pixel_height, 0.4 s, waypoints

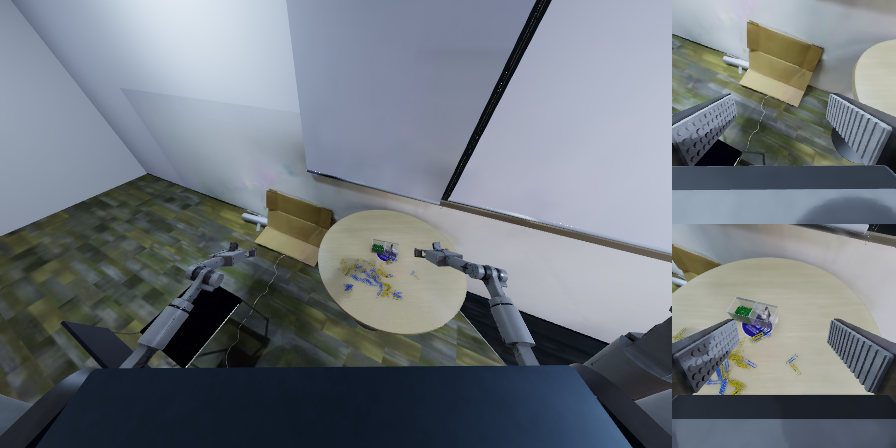R 421 722 554, -2 65 76, 100 0 2, 81. L -432 719 553, 2 65 76, 100 -3 -1, 81. Base. Camera 983, 0 70 71, 100 1 0

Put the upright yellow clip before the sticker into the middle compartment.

R425250261500500500500 L247250264500500500500 B520500512
